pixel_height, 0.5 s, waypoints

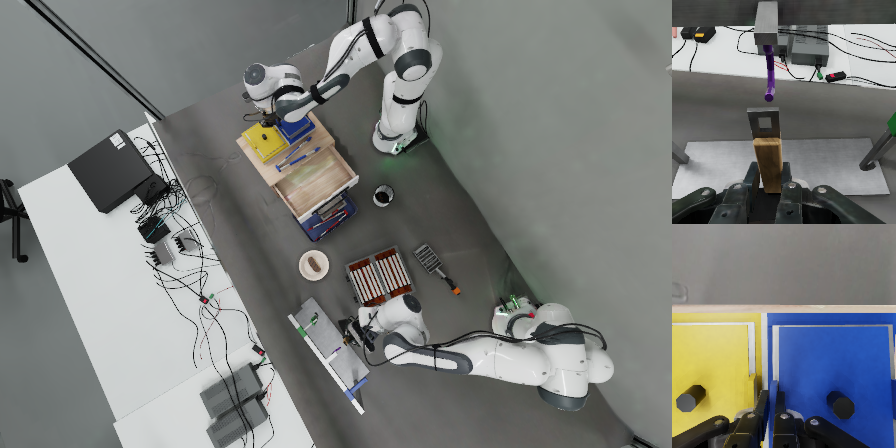R -239 1196 626, 4 100 7, 78 -7 62, 7. L 46 1260 -235, -57 70 -44, -62 -2 78, 18. Camera 1479, 0 99 17, 100 0 0

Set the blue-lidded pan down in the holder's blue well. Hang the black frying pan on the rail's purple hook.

R278123279498501501493 L348338219500500500482
